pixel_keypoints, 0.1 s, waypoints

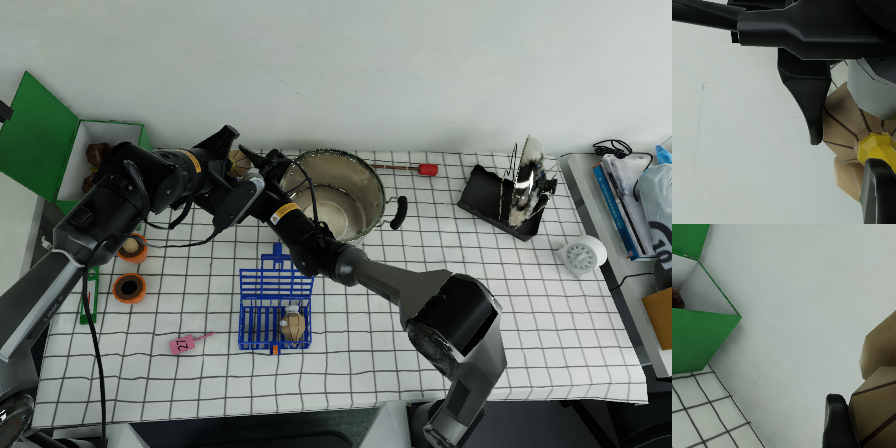R -174 -108 746, -65 -68 34, 66 -72 -20, 47. L -180 -91 671, 12 -19 97, -66 72 22, 14. Camera 864, 16 -45 -88

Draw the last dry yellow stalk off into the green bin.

R442476497388433499415383496 L353422504383421501390407505
